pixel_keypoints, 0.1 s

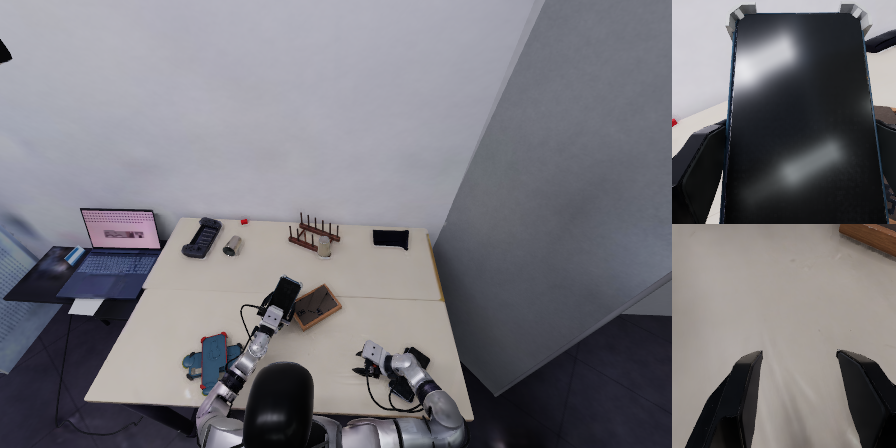R 66 434 915, -79 22 57, 31 -66 69, 44. L -183 260 1001, 32 -67 67, 89 45 2, 79. Camera 1036, 2 -70 -71

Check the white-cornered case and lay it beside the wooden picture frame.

R555709500518723496524689503 L430658502455619514432607516
